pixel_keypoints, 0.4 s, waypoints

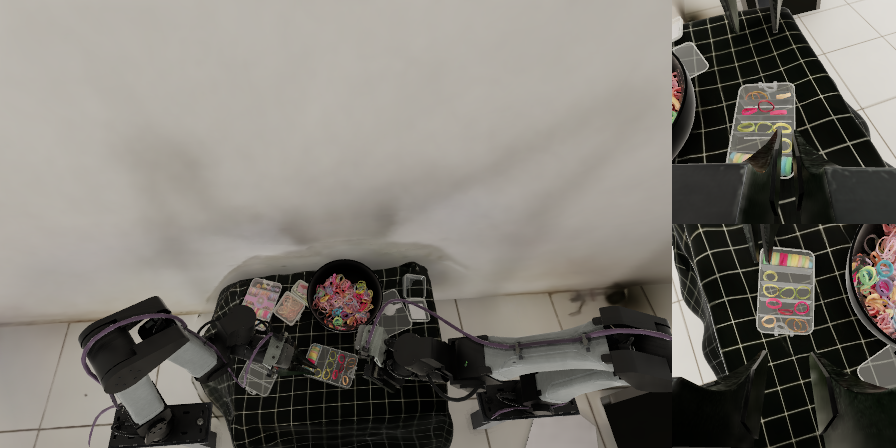R 71 303 882, -77 15 62, 26 -82 52, 39. L -55 322 915, 95 32 2, -27 84 -47, 10. Camera 993, -2 -54 -84

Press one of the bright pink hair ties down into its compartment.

R582717500530734498536689502 L424685485474722479479697481
